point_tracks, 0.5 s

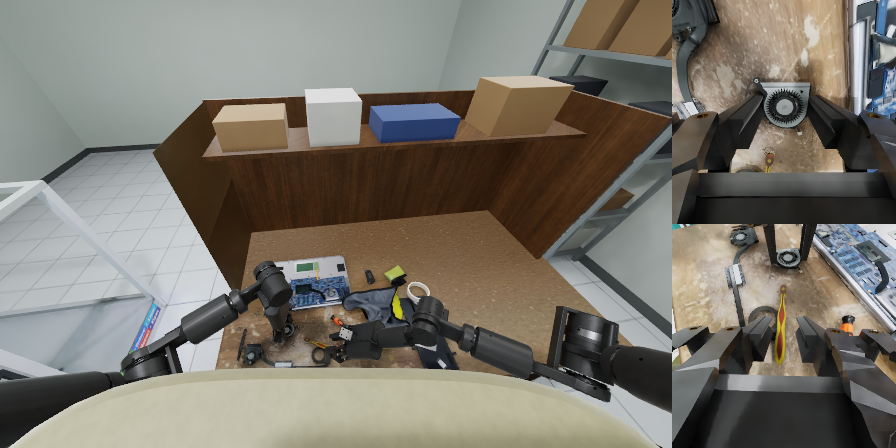R -13 385 736, -62 41 67, 32 -64 69, 28. L -175 369 803, 0 74 68, 16 -67 73, 49. Base. Camera 833, 0 -73 -68
0: (357.2, 341.0, 0.656)
1: (329.3, 351.2, 0.720)
2: (334.3, 336.3, 0.753)
10: (280.5, 312.9, 0.722)
11: (289.2, 319.6, 0.828)
12: (283.1, 339.2, 0.778)
base: (0.000, 0.000, 0.000)

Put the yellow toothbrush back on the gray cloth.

0: (359.9, 342.4, 0.656)
1: (331.4, 352.5, 0.719)
2: (336.4, 337.1, 0.753)
10: (280.5, 312.9, 0.722)
11: (288.8, 321.0, 0.824)
12: (283.5, 337.7, 0.782)
base: (0.000, 0.000, -0.001)
